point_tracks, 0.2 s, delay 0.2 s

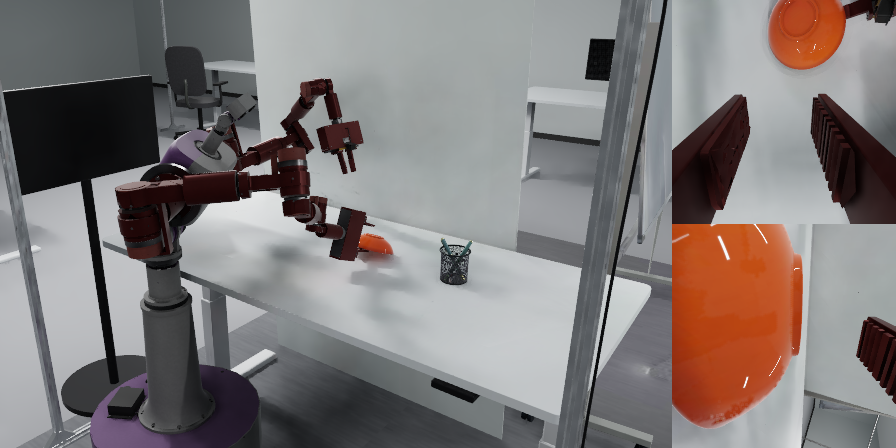R 103 45 2058, 56 11 82, 24 -97 -4, 78. L 44 -190 2163, 25 97 6, -74 23 -64, 31. Camera 827, 0 -94 -34
0: (347.3, 234.2, 1.960)
1: (363.7, 252.0, 2.060)
2: (370.9, 223.3, 2.056)
10: (340.2, 135.3, 2.156)
11: (343.4, 170.4, 2.147)
12: (354.1, 167.9, 2.180)

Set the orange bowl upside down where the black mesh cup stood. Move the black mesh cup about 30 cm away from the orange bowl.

0: (348.1, 237.1, 1.967)
1: (362.1, 259.9, 2.063)
2: (371.9, 227.5, 2.067)
10: (340.3, 135.3, 2.156)
11: (343.4, 170.4, 2.147)
12: (354.1, 167.9, 2.180)
